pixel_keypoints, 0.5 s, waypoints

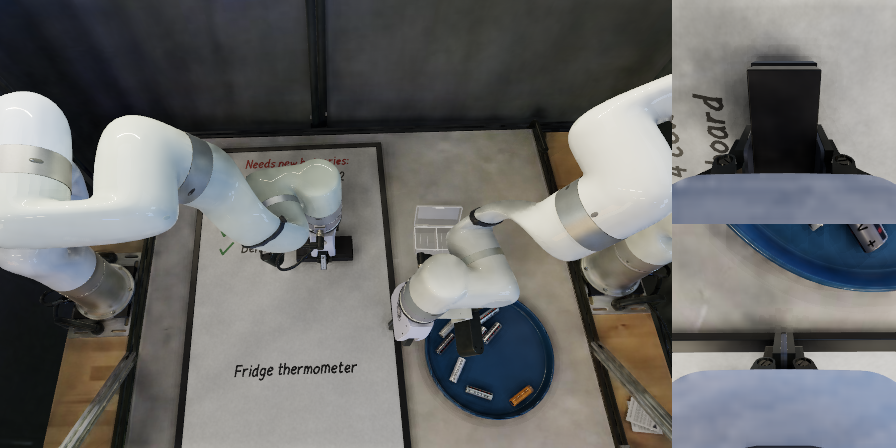R 124 206 957, -14 44 89, 4 90 -44, 0. L -26 53 1022, 1 43 90, 3 90 -43, 44. Camera 979, -1 -43 -90

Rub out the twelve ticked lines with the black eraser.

R577627500 L457492511461546512462509508
